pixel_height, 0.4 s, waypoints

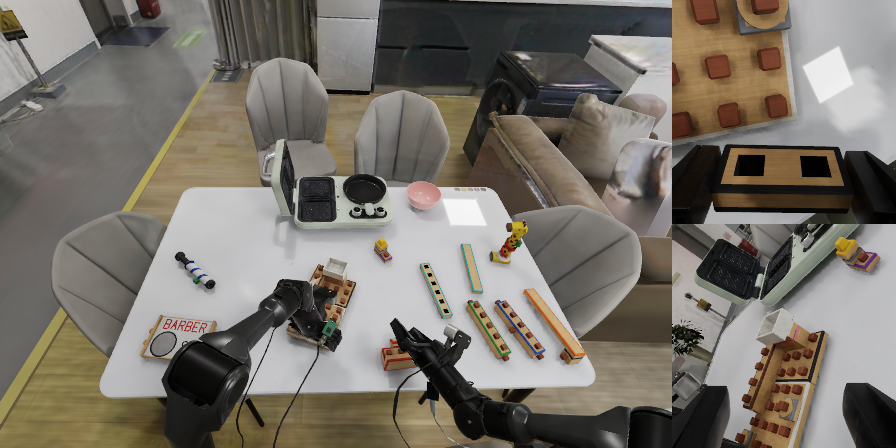R 179 715 346, -42 24 87, 64 76 10, 59. L -22 806 361, 23 97 -2, 84 -21 -50, 63. Camera 875, 2 73 69, 100 -2 0

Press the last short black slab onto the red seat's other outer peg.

R406330163504498499501 L343333095488465479487
